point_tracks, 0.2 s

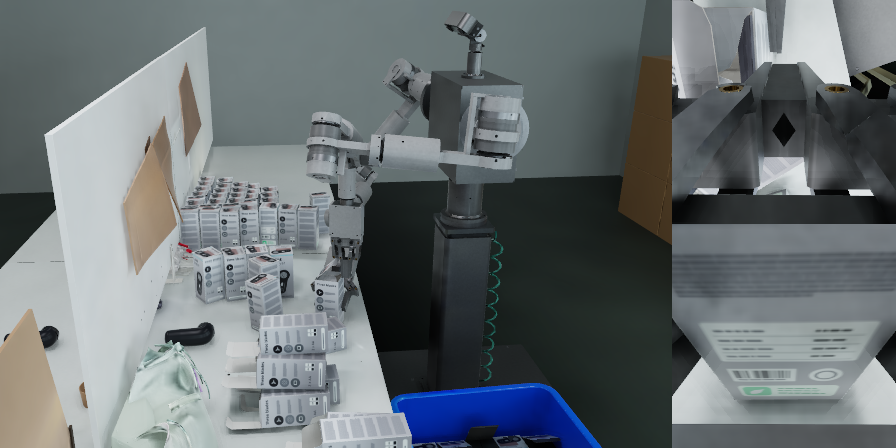R -17 244 1908, -21 78 -59, -97 -8 24, 69. L 29 136 1844, 0 94 34, 97 9 -24, 0. Camera 935, 0 -94 -34
0: (338.9, 273.2, 1.978)
1: (345.0, 308.6, 1.897)
2: (315.8, 305.2, 1.919)
10: (346.6, 232.3, 1.803)
11: (349.8, 272.2, 1.842)
12: (342.9, 271.5, 1.847)

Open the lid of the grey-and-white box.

0: (338.9, 273.1, 1.978)
1: (344.4, 308.5, 1.898)
2: (316.4, 305.3, 1.919)
10: (343.5, 232.0, 1.804)
11: (346.7, 271.8, 1.843)
12: (339.9, 271.0, 1.848)
